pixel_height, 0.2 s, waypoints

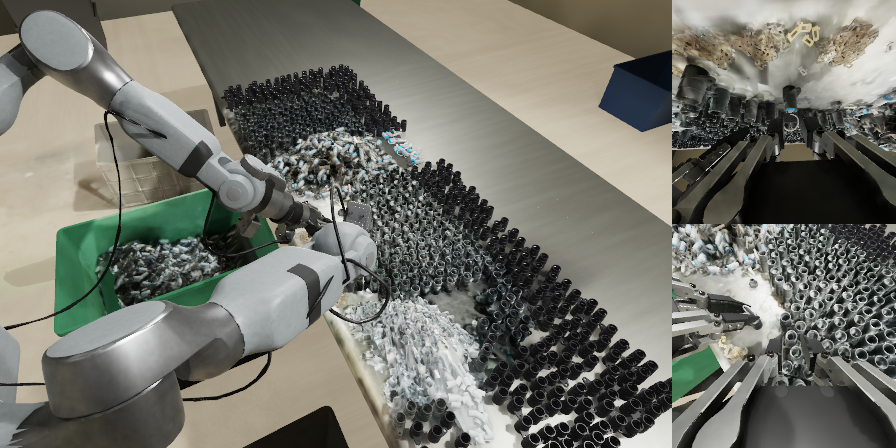R 55 704 604, 17 76 63, 96 0 -26, 26. L 3 716 668, 65 71 29, -41 1 91, 20. Camera 765, 0 72 70, 100 0 0

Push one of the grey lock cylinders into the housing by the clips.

R363250049500510500499 L337233046501500500515
